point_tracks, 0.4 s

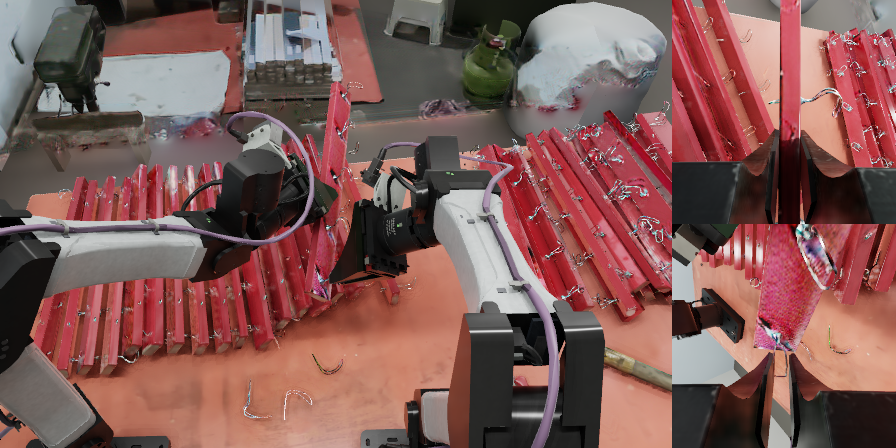R 6 71 706, -74 25 62, 67 24 71, 12. L -17 -49 793, 45 -46 76, 76 -24 -60, 15. Camera 764, 0 -63 -78
0: (411.0, 256.6, 0.631)
1: (332.9, 272.2, 0.695)
2: (347.7, 275.9, 0.717)
10: (285.9, 229.0, 0.701)
11: (334.0, 190.5, 0.782)
12: (317.6, 196.6, 0.803)

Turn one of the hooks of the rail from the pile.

0: (412.7, 259.4, 0.631)
1: (338.1, 268.4, 0.703)
2: (345.5, 285.5, 0.706)
10: (286.1, 228.5, 0.701)
11: (330.9, 191.0, 0.786)
12: (321.6, 194.5, 0.798)
